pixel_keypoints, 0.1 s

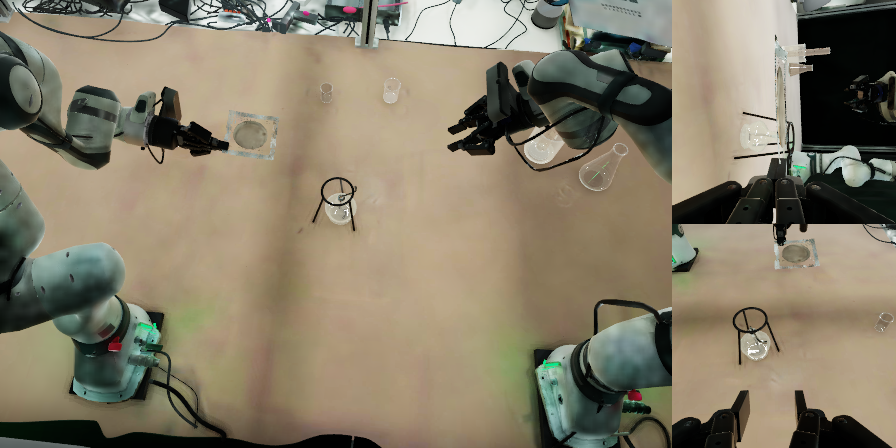R 259 -187 1109, -71 23 66, 10 -90 42, 41. L -274 -190 1239, 97 22 9, 17 -37 -91, 2. Camera 1211, 2 -43 -90

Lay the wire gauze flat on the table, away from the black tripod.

R668343500617388501617358499 L328362516377380523376385517
